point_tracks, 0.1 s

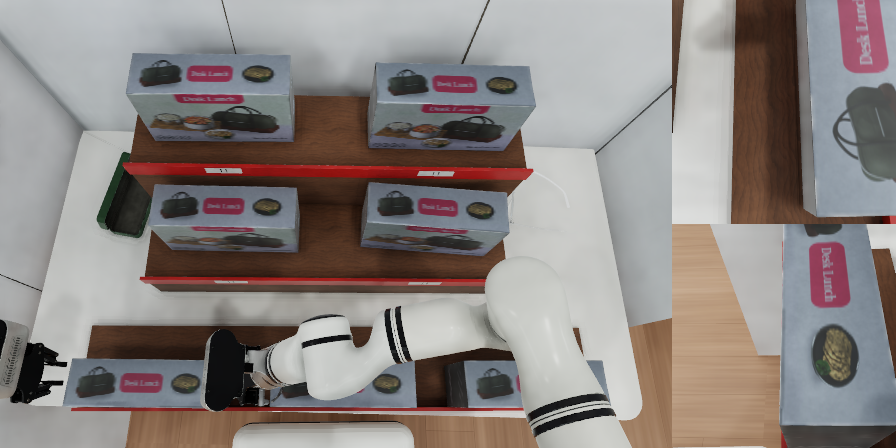R -161 258 785, -47 36 81, -2 -92 40, 23. L -468 248 780, 21 32 92, -3 95 -32, 24. Camera 955, 3 -35 -94
0: (264.6, 369.5, 0.689)
1: (239.2, 391.3, 0.777)
2: (240.8, 364.4, 0.794)
10: (-10.0, 371.0, 0.669)
11: (51.6, 387.2, 0.772)
12: (57.4, 359.7, 0.787)

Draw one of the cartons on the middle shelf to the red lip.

0: (276.3, 358.9, 0.669)
1: (247.2, 380.7, 0.757)
2: (248.6, 353.0, 0.773)
10: (-21.2, 360.5, 0.648)
11: (43.3, 376.0, 0.754)
12: (49.0, 348.1, 0.767)
